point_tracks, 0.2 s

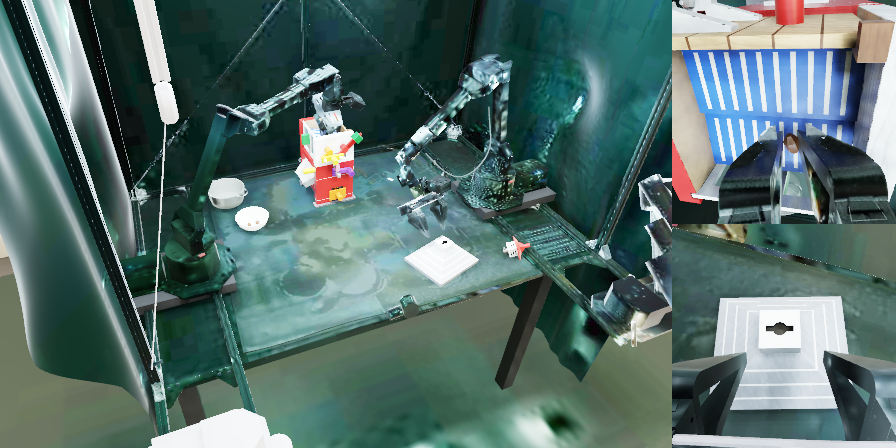R 269 14 1341, 44 90 1, -78 39 -49, 54. L -40 -272 1497, -11 63 77, 35 75 -56, 10. Camera 936, 0 -78 -62
0: (415.8, 189.4, 1.340)
1: (444.4, 223.8, 1.360)
2: (425.5, 234.5, 1.323)
10: (326.3, 101.8, 1.405)
11: (324.3, 137.5, 1.488)
12: (321.0, 131.1, 1.505)

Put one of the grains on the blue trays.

0: (415.9, 189.4, 1.340)
1: (444.4, 223.8, 1.360)
2: (425.5, 234.6, 1.323)
10: (324.9, 99.0, 1.399)
11: (323.1, 133.6, 1.487)
12: (320.8, 129.4, 1.498)
